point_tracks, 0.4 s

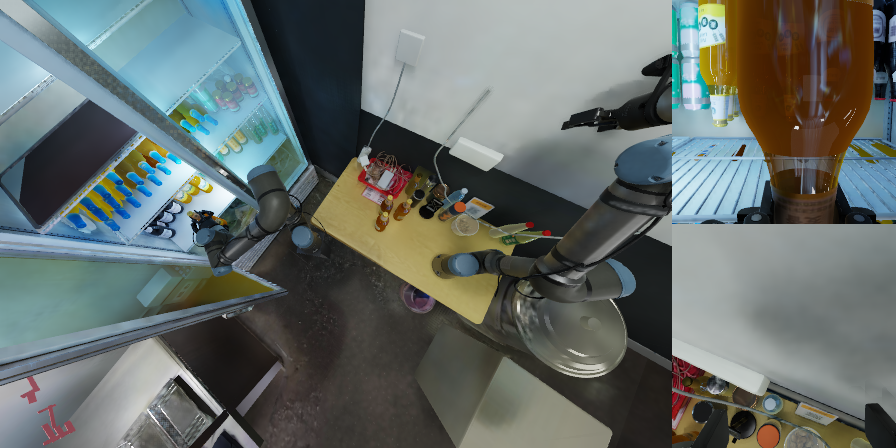R 712 -281 546, 15 -22 96, 98 13 -12, 88. L -775 -50 1030, -83 -49 27, -54 82 -16, 35. Camera 1226, -9 -25 -96
0: (639.0, 112.8, 0.431)
1: (560.0, 126.1, 0.553)
2: (602.3, 128.6, 0.540)
10: (208.5, 225.6, 0.997)
11: (191.2, 218.9, 1.026)
12: (197.8, 210.7, 1.034)

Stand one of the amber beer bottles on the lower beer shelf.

0: (639.0, 112.8, 0.431)
1: (560.0, 126.1, 0.553)
2: (602.2, 128.6, 0.540)
10: (208.5, 212.4, 1.021)
11: (194.6, 203.2, 1.056)
12: (197.0, 200.4, 1.059)
